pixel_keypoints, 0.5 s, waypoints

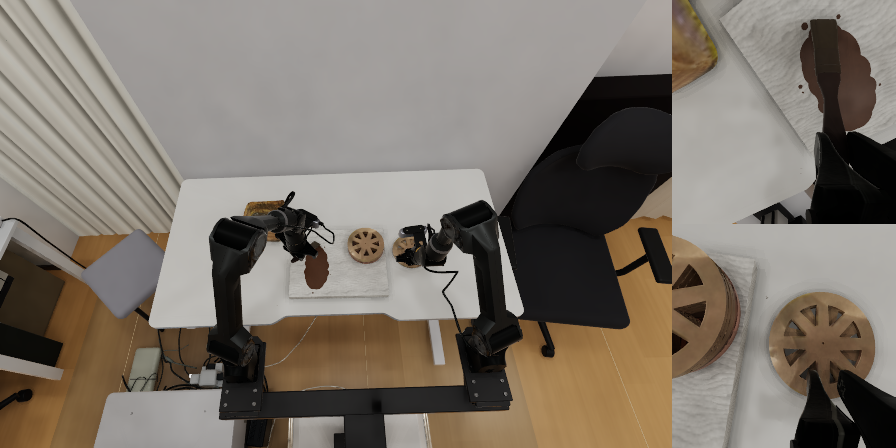R 260 107 1222, -3 9 100, 99 -14 5, 22. L -118 98 1153, 2 53 85, 86 43 -29, 19. Camera 1166, -3 -51 -86

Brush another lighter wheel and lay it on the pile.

R586550512572551511581549511 L459518500466548503461543498
